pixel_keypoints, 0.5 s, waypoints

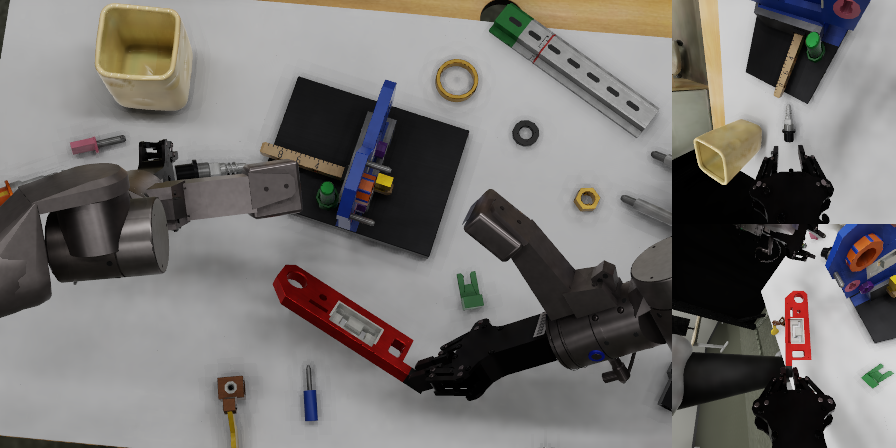R 83 140 970, -78 33 53, 35 -46 81, 12. L -168 -47 1063, 4 -19 98, 12 98 18, 35. Camera 1087, 0 -20 -98

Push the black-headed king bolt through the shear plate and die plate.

R662641523530646494536642488 L310460500340474500332389500
